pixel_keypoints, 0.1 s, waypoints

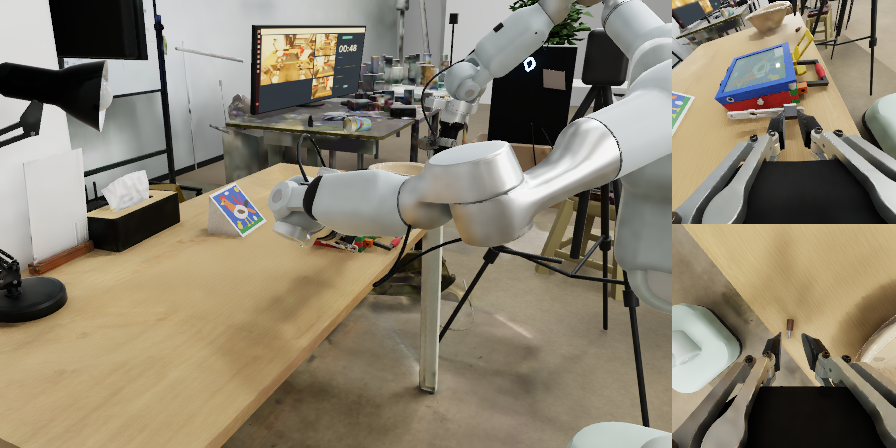R 262 -91 1546, -24 95 21, -43 -30 85, 31. L 22 43 1217, 27 25 93, 89 29 -34, 17. Camera 484, 0 -94 -33

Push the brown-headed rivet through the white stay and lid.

R608385500600452502591447498 L497512506520530508509526504
